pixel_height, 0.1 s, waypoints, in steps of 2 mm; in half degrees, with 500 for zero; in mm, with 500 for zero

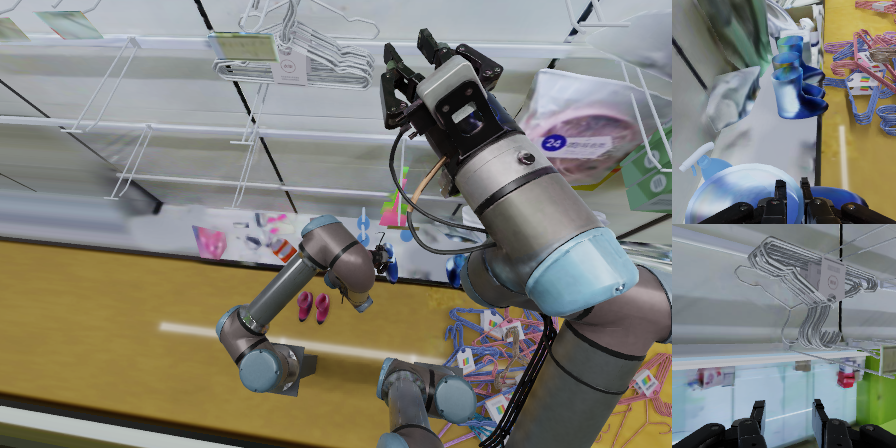R 65 275 337, -38 0 92, -92 -1 -38, 41. L 138 1412 396, 64 76 16, 2 19 -98, 13. Camera 1883, -7 92 38, 100 8 0

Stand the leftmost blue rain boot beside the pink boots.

R407049804500500500499 L389261240500503499487
